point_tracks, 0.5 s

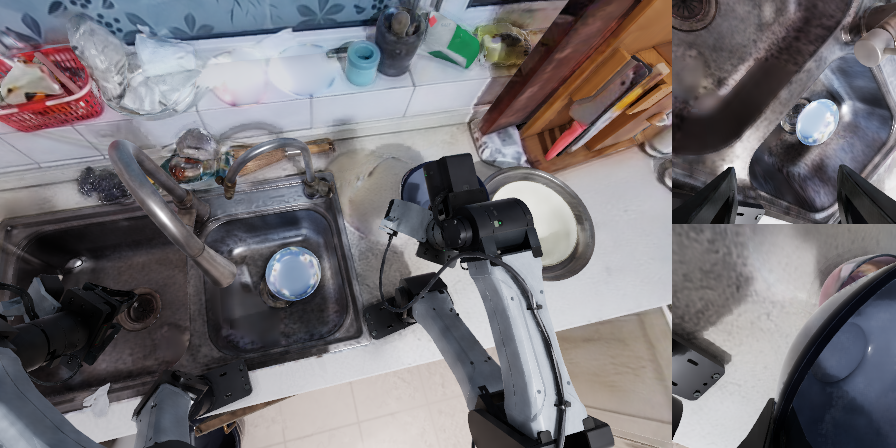R 185 20 612, 10 6 99, 31 -95 3, 5. L -360 147 538, 12 -2 99, 48 -87 -8, 59. Camera 907, 7 -36 -93
0: (449.4, 232.4, 0.493)
1: (431.7, 240.8, 0.612)
2: (435.8, 228.3, 0.613)
10: (47.3, 339.2, 0.419)
11: (130.5, 292.0, 0.535)
12: (110.0, 332.4, 0.541)

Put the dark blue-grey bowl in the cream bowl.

0: (519.3, 205.8, 0.478)
1: (500.4, 212.1, 0.594)
2: (508.4, 203.8, 0.589)
10: (49.3, 342.1, 0.426)
11: (132.2, 299.5, 0.544)
12: (110.0, 340.9, 0.545)
